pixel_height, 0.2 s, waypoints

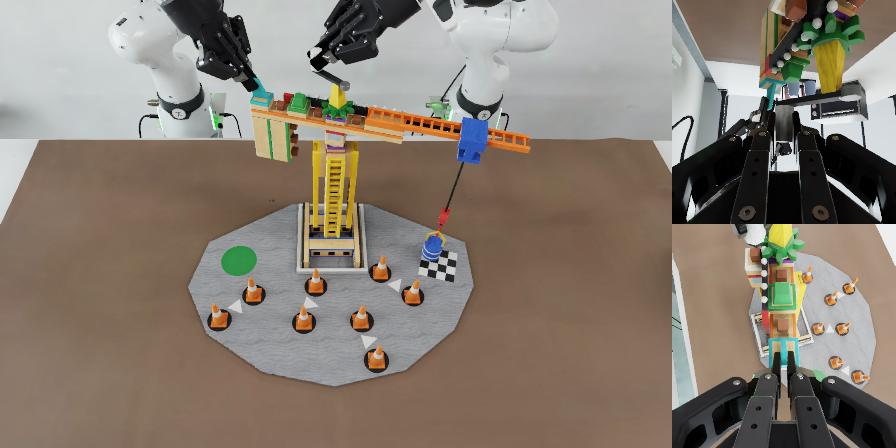R -122 490 638, 52 84 -14, -25 -1 -97, 8. L -13 440 636, -77 62 -18, 23 1 -97, 17. Camera 890, 3 81 59, 100 -3 0

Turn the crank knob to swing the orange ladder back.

R251081400501501499500 L314061450500500501489
